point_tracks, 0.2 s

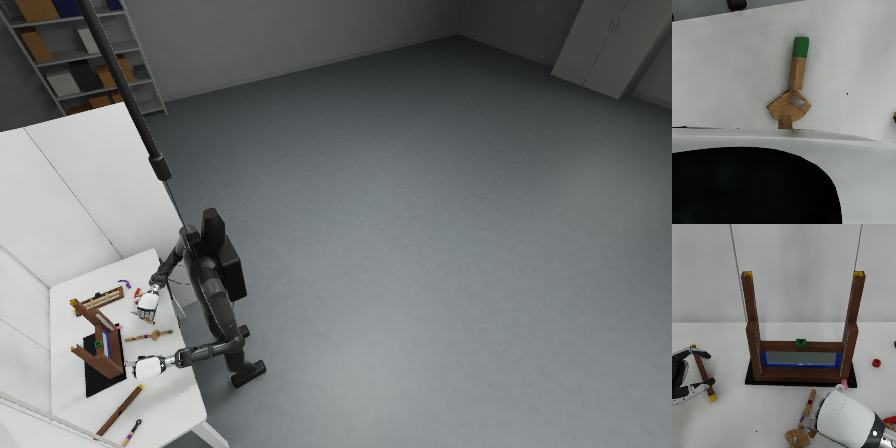R -988 521 1753, 8 94 34, 30 30 -90, 11, tips -57 137 170, -52 171 165, -41 122 106, -58 127 97, -85 124 93. L -924 622 1498, -86 4 51, -51 -1 -86, 43, tips -5 120 187, -5 184 181, 5 124 115, 24 130 113, 45 130 116. Camera 1692, 0 -70 -72
0: (144.7, 302.3, 1.712)
1: (151.6, 319.9, 1.766)
2: (150.4, 323.2, 1.739)
3: (-0.057, 0.137, 0.170)
4: (-0.052, 0.171, 0.165)
5: (-0.041, 0.122, 0.106)
6: (-0.058, 0.127, 0.097)
7: (-0.085, 0.124, 0.093)
10: (148.3, 365.0, 1.437)
11: (126.1, 362.7, 1.471)
12: (140.6, 357.9, 1.526)
13: (-0.005, 0.120, 0.187)
14: (-0.005, 0.184, 0.181)
15: (0.005, 0.124, 0.115)
16: (0.024, 0.130, 0.113)
17: (0.045, 0.130, 0.116)

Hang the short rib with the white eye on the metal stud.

0: (146.4, 302.3, 1.711)
1: (151.6, 321.1, 1.756)
2: (151.2, 323.1, 1.739)
3: (-0.057, 0.137, 0.171)
10: (139.4, 362.7, 1.424)
11: (117.3, 358.0, 1.460)
12: (134.1, 352.8, 1.519)
